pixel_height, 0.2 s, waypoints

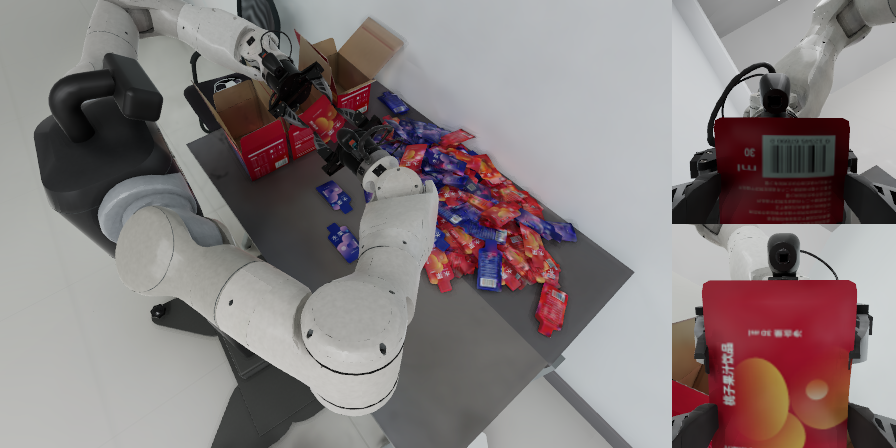R -18 477 566, -57 4 82, 71 -49 51, 63. L -40 450 572, 52 0 -86, -74 50 -45, 63. Camera 837, 0 83 55, 100 0 0

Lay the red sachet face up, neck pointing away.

R328125359500500500459 L318113386500500500519
